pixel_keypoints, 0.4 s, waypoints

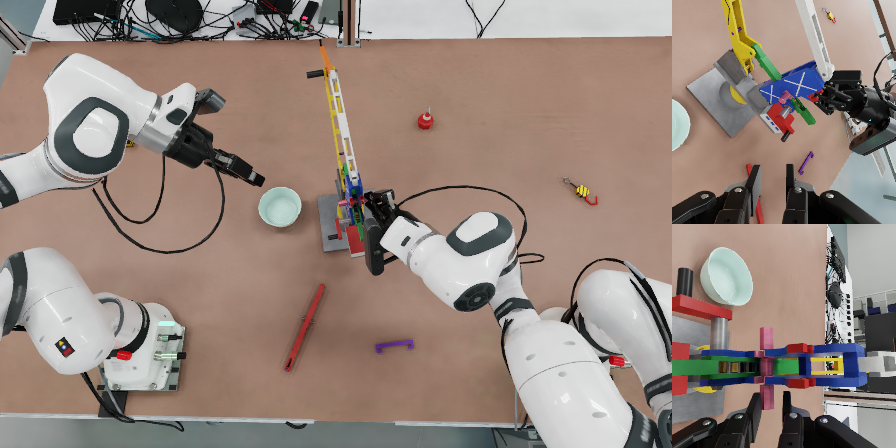R 79 -54 914, -43 -50 75, -12 -79 -60, 23. L -161 -88 798, 70 38 60, 58 18 -80, 24. Camera 1060, -3 -38 -93

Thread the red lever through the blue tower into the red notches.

R581496396547459402552429393 L434502533468549571447539554
